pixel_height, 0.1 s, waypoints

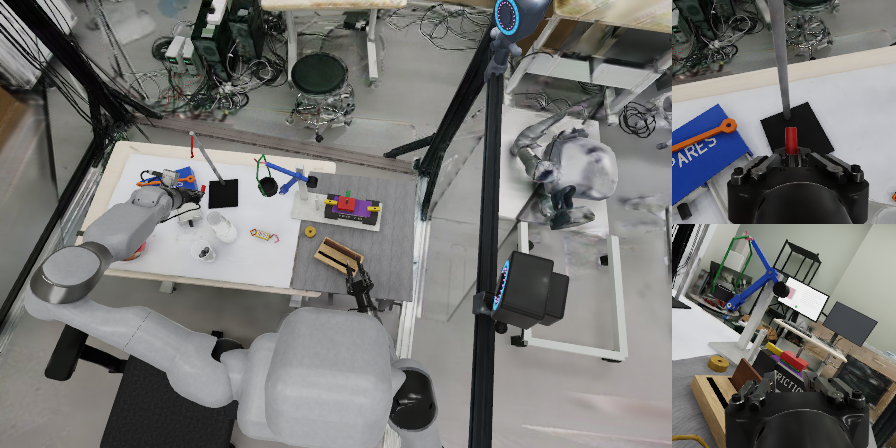R 73 1141 302, -24 10 97, 83 -50 26, 32. L -480 1120 551, 11 84 53, 96 4 -27, 14. Camera 1294, 1 93 36, 100 -1 0

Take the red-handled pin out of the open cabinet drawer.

R352261153500500499501 L214193202505530511486
